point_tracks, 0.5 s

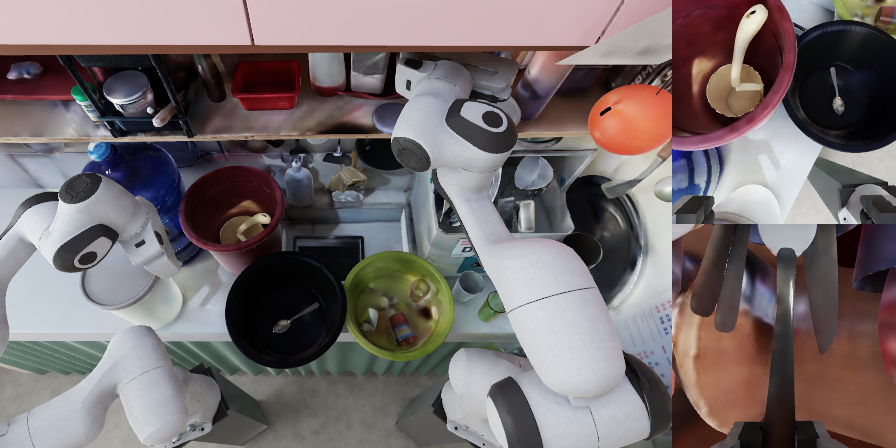R 239 -330 718, 44 -80 41, -89 -36 28, 16. L -390 54 927, 17 41 89, 50 74 -44, 78. Camera 1233, 0 -51 -86
0: (445.5, 86.1, 0.669)
1: (476.9, 45.3, 0.713)
2: (457.7, 40.8, 0.723)
10: (138.5, 226.2, 0.820)
11: (177.0, 263.3, 0.906)
12: (163.9, 231.4, 0.949)

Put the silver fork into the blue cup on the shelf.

0: (446.2, 95.0, 0.674)
1: (476.6, 53.7, 0.719)
2: (460.2, 49.6, 0.727)
10: (138.4, 226.2, 0.820)
11: (176.9, 263.4, 0.905)
12: (163.7, 231.3, 0.949)
